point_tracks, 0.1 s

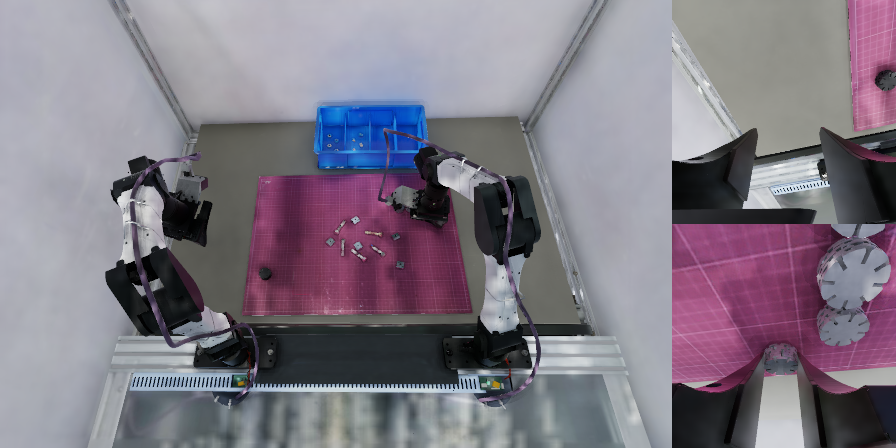R 296 -13 1067, 4 48 88, 16 -87 47, 30. L -364 32 927, 12 26 96, 96 21 -18, 62. Camera 957, -4 -48 -88
0: (446.9, 197.1, 0.961)
1: (437.4, 227.0, 1.055)
2: (437.9, 212.1, 1.078)
10: (164.7, 224.5, 0.812)
11: (206.4, 240.3, 0.920)
12: (177.6, 233.4, 0.934)

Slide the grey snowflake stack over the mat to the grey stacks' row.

0: (447.4, 195.7, 0.962)
1: (438.1, 224.8, 1.057)
2: (438.3, 211.7, 1.078)
10: (164.7, 224.5, 0.812)
11: (206.5, 240.3, 0.920)
12: (177.5, 233.3, 0.935)
